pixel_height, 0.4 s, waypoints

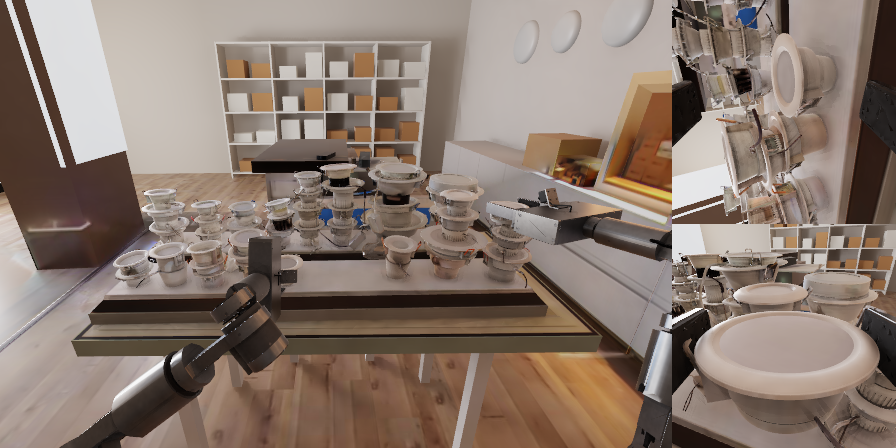R 385 236 679, -35 9 93, 94 1 35, 84. L -134 383 659, 3 36 93, -2 93 -36, 93. Base. Camera 487, 0 38 93, 100 1 0

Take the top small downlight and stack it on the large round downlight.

R529198254499533503459 L278268103499496500501 B500500499
